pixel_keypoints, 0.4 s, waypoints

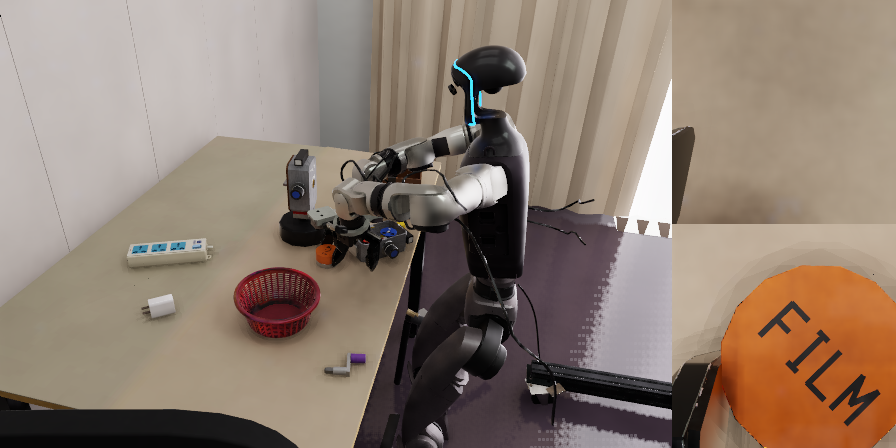R -16 74 1322, -41 87 28, -43 -45 78, 54. L 43 70 1172, 10 74 67, 70 42 -57, 81. Camera 756, 0 -86 -51

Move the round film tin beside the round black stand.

R516482498503564496487537502 L516486500536565503505536497
